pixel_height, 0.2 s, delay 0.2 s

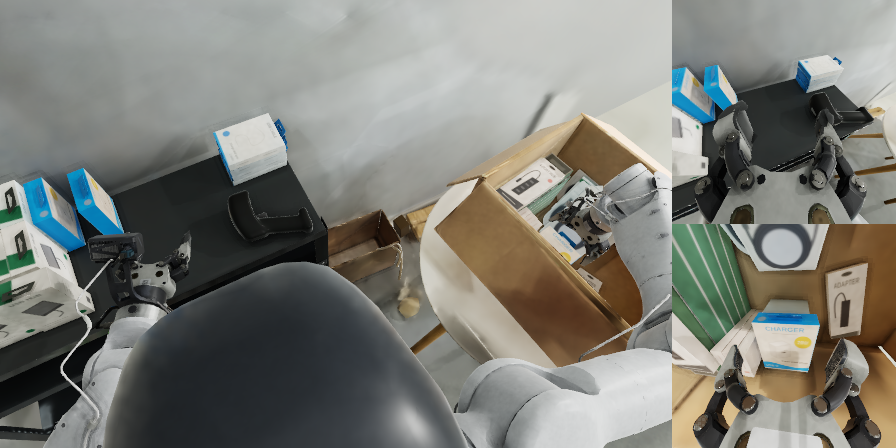R 547 923 441, -3 99 11, 55 11 -83, 119. L -313 683 331, -9 21 97, 100 -1 10, 85. Camera 1081, 0 88 47, 100 0 0

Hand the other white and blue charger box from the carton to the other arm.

R561245120500499500501 L161239398500500500501
